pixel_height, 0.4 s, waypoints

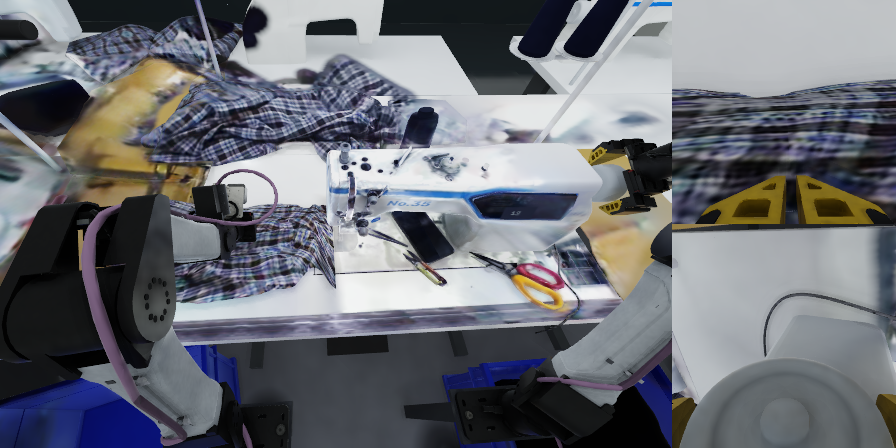R 586 425 407, -12 93 35, 5 35 -93, 94. L -223 576 399, -3 71 70, 100 0 4, 5. Camera 596, 2 82 57, 100 -3 0

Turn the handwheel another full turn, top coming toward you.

R600185172499500500497 L243222020500500500499
